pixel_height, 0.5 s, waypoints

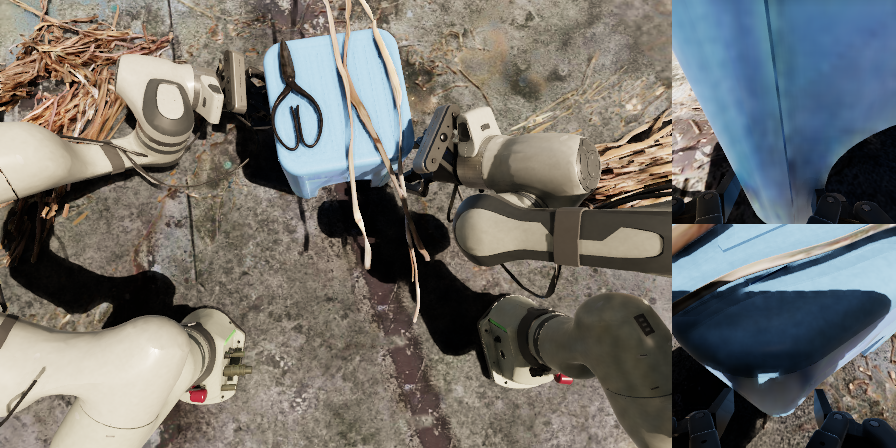R 161 701 187, -51 82 25, 43 -1 90, 70. L -109 811 356, 83 55 8, 2 10 -99, 60. Camera 861, 3 100 7, 100 -3 0

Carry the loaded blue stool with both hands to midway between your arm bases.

R399158161500500500501 L285105050499501500486
